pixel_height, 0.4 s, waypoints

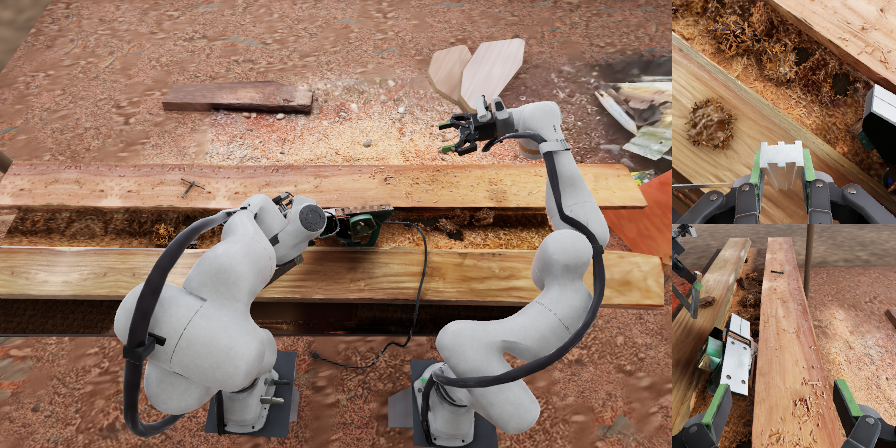R 355 941 832, -93 36 1, 1 -1 100, 85. L -139 1083 544, -28 91 32, 77 2 64, 29. Camera 1246, 1 88 48, 100 -1 0

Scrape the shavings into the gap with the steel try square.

R440138305500500500499 L287233130501500498471
